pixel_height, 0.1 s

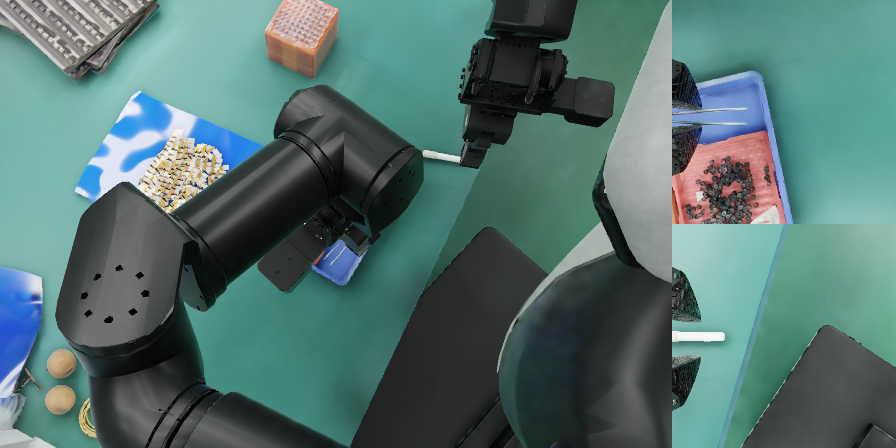R 192 895 349, 0 100 0, -17 0 -99, 25. L 15 907 216, 0 100 0, -73 0 69, 11. Camera 956, 0 97 25, 100 0 0

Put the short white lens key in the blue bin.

R467149054500500500499 L346240048500502500489
